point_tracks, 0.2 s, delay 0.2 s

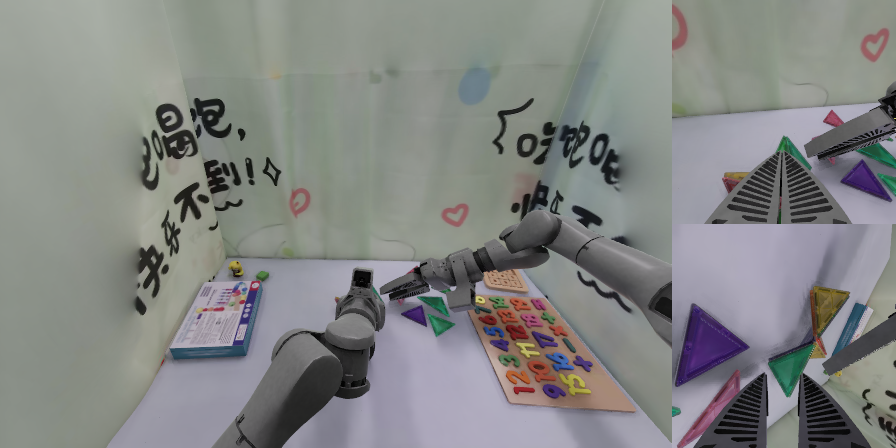R 147 190 746, -78 42 47, -63 -47 -62, 41. L 77 179 706, 18 0 98, 98 10 -18, 0. Base. Camera 584, 0 -87 -50
0: (430.6, 279.0, 0.689)
1: (395.0, 296.4, 0.764)
2: (383.8, 289.4, 0.727)
10: (361.6, 306.8, 0.588)
11: (369.5, 293.4, 0.704)
12: (361.9, 292.3, 0.707)
base: (0.000, 0.000, 0.000)

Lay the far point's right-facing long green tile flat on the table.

0: (430.3, 273.6, 0.693)
1: (395.0, 291.1, 0.769)
2: (383.7, 284.4, 0.730)
10: (361.5, 306.9, 0.588)
11: (369.5, 293.6, 0.704)
12: (361.8, 292.5, 0.708)
base: (0.000, 0.000, 0.001)
